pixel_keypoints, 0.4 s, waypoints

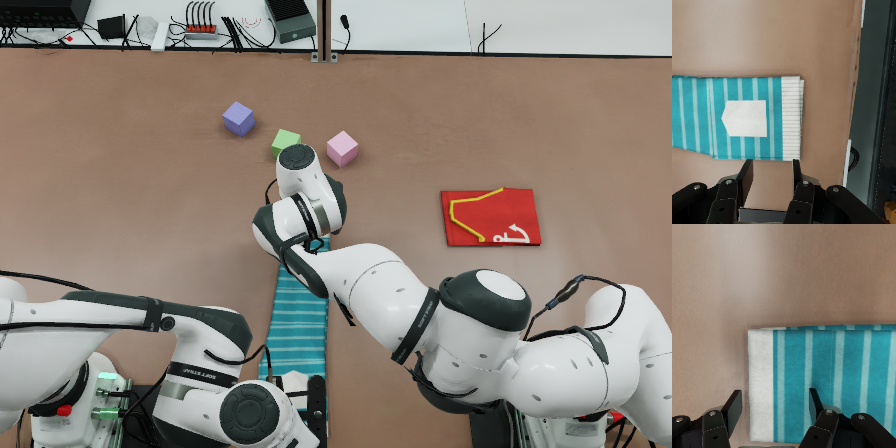R -80 28 1231, -1 45 89, -1 89 -45, 65. L -109 366 911, -1 40 92, 2 92 -40, 39. Camera 1145, 2 -44 -90

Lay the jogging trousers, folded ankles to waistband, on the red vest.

R462482510465508499465521521 L436787500442822496444766501
